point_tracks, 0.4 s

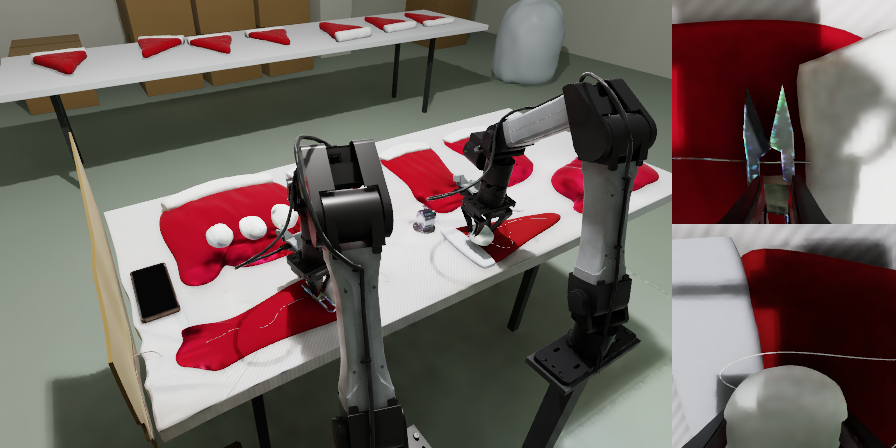R 342 16 1051, -2 79 61, 91 -23 34, 47. L -37 132 906, 0 82 57, 78 -36 51, 14. Camera 659, 0 -82 -57
0: (493.0, 187.8, 0.978)
1: (469.4, 234.1, 1.040)
2: (492.2, 227.4, 1.063)
10: (316.4, 241.7, 0.837)
11: (324.4, 285.1, 0.914)
12: (310.9, 292.3, 0.897)

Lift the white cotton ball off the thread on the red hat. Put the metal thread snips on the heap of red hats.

0: (493.0, 188.0, 0.979)
1: (469.4, 234.2, 1.040)
2: (492.3, 227.5, 1.063)
10: (316.9, 242.4, 0.837)
11: (324.9, 286.6, 0.912)
12: (311.4, 293.7, 0.895)
